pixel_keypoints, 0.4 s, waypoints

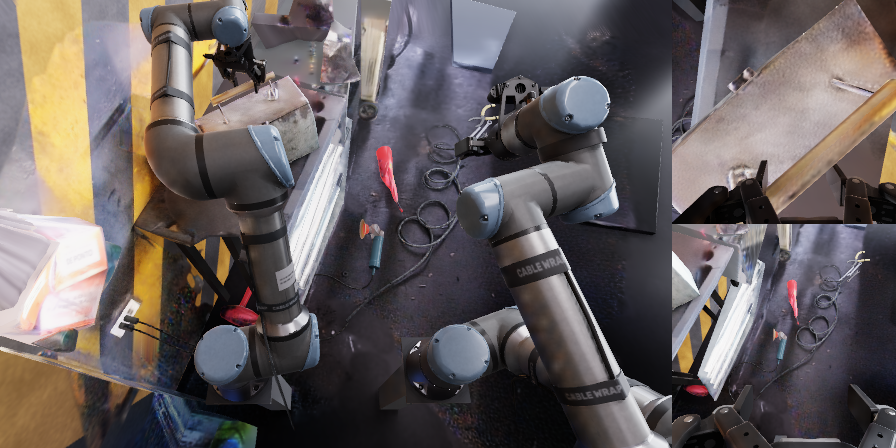R 315 -150 800, -2 3 100, 100 -1 2, 88. L -267 -404 1102, -4 51 86, -99 -11 3, 58. Camera 1900, 1 -50 -87

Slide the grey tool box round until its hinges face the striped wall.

L404241505407296504417297505
